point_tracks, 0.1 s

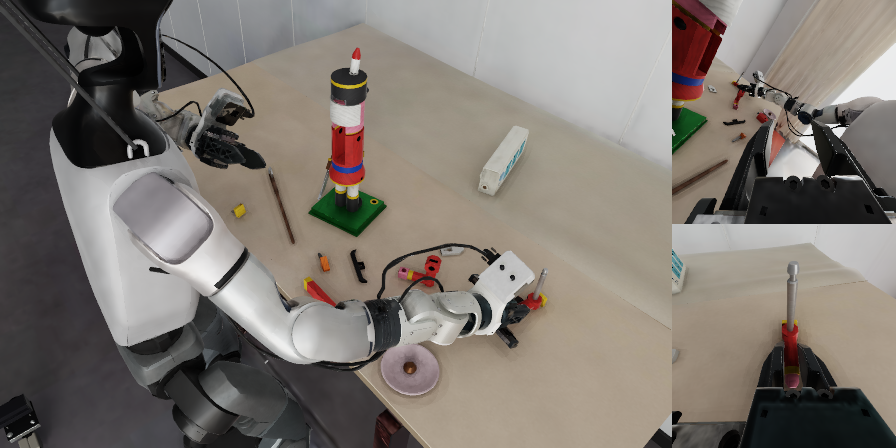R 278 123 755, 79 3 62, 48 61 -64, 15. L -131 -96 772, 76 37 -54, -56 -6 -83, 42. Camera 624, 0 -73 -69
0: (471.7, 312.0, 0.681)
1: (513.1, 297.9, 0.766)
2: (529.5, 314.2, 0.744)
10: (202.0, 139.8, 0.836)
11: (235.8, 158.2, 0.746)
12: (263.9, 164.7, 0.797)

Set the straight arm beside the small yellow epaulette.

0: (473.1, 306.2, 0.669)
1: (518.5, 295.2, 0.750)
2: (529.1, 305.8, 0.736)
10: (215.4, 134.9, 0.838)
11: (242.5, 148.0, 0.738)
12: (273.9, 155.4, 0.784)
